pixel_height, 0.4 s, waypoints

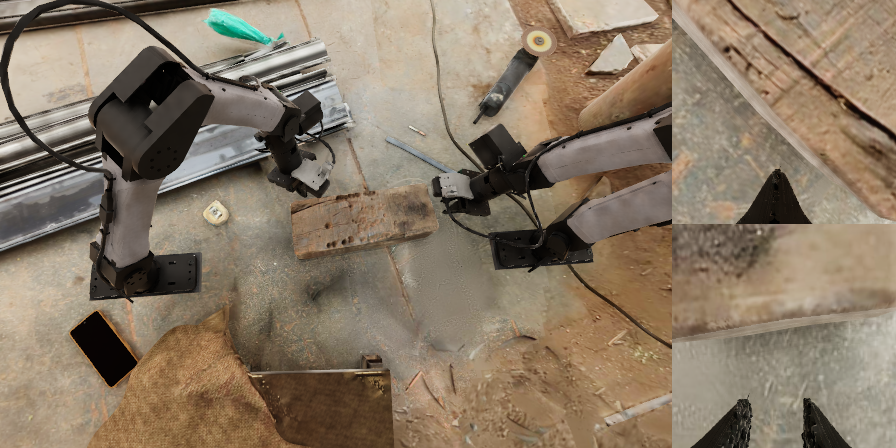R 296 756 235, -41 91 -10, -5 8 100, 27. L -49 756 263, 24 88 -40, -56 -21 -80, 0. Camera 828, 4 97 24, 100 -4 0

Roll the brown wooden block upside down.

R442206075501500502473 L303197072
